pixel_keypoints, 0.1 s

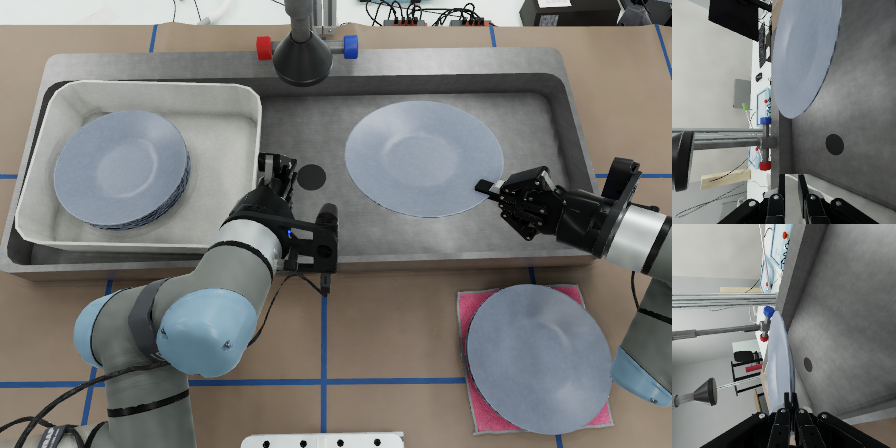R 220 -52 641, -75 -36 55, 22 66 72, 4. L -69 -76 626, 16 -57 80, -1 81 58, 18. Camera 801, 2 -35 -94

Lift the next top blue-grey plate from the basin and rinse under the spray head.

R795567508700527497700537494 L379474557388435553383406563
